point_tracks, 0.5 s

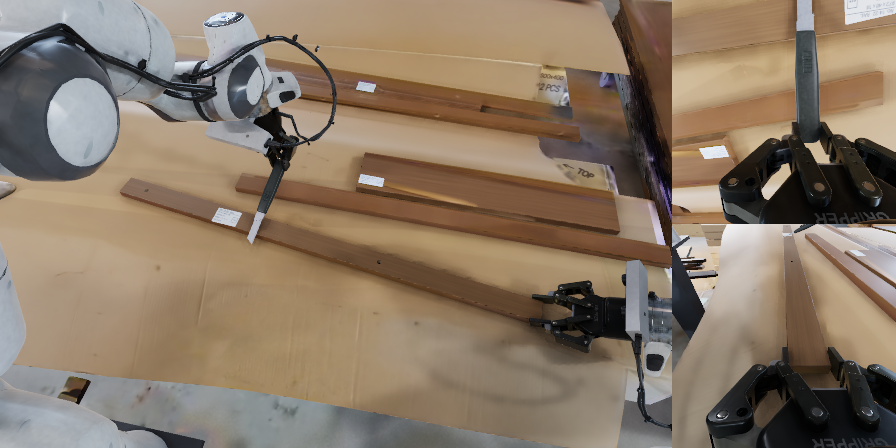R 393 169 842, -84 0 55, 35 -77 54, 49. L -128 -138 975, 17 58 80, -88 -28 39, 28. Camera 812, -1 -58 -82
0: (609.3, 317.4, 0.776)
1: (534.9, 326.0, 0.823)
2: (538.3, 295.3, 0.860)
10: (263.8, 122.5, 0.879)
11: (271.1, 160.6, 0.984)
12: (288.5, 165.4, 0.966)

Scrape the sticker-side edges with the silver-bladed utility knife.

0: (609.4, 317.4, 0.776)
1: (535.9, 316.7, 0.834)
2: (537.4, 303.9, 0.849)
10: (297.1, 135.3, 0.849)
11: (309.9, 173.1, 0.950)
12: (317.8, 174.7, 0.942)
